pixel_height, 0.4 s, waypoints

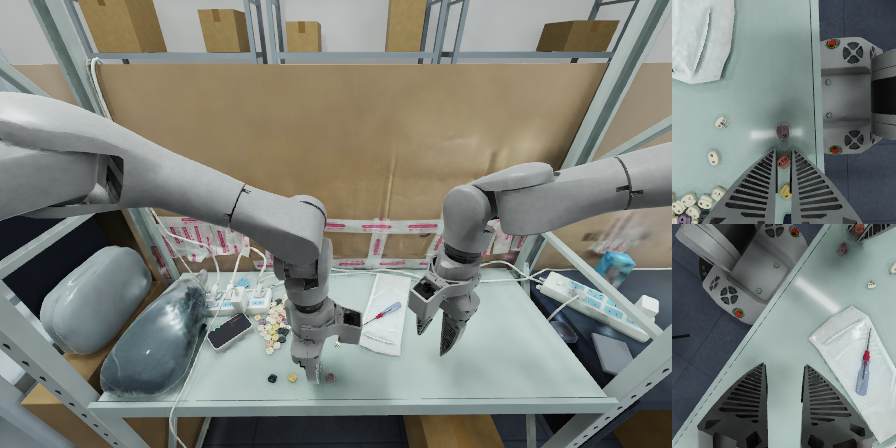R 210 532 358, 0 100 0, -57 0 82, 50. L -47 610 325, 0 100 0, -7 0 -100, 17. Base. Camera 629, 0 55 84, 100 0 0

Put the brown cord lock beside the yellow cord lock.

R433339097500500500501 L315374019500500500512 B500500500
